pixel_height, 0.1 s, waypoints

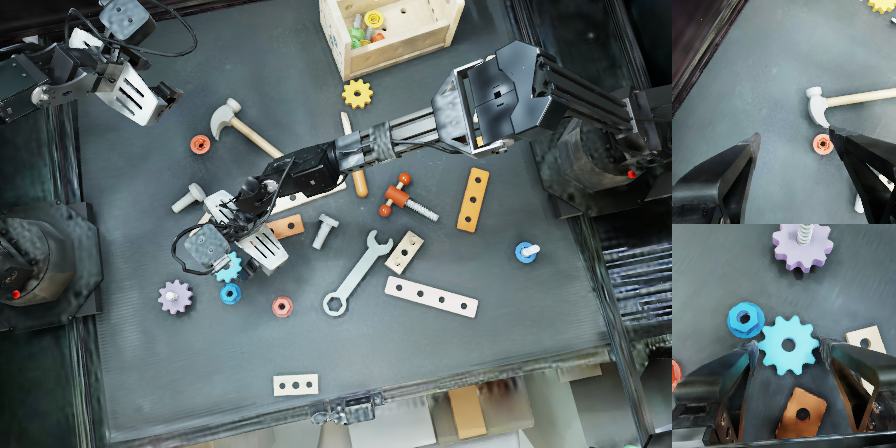R -191 848 100, -47 75 -46, -70 0 72, 52. L -268 706 357, 37 82 43, 73 3 -68, 59. Camera 862, -1 98 19, 100 1 0

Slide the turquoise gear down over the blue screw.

R237261064504489503490 L162080156501501499500
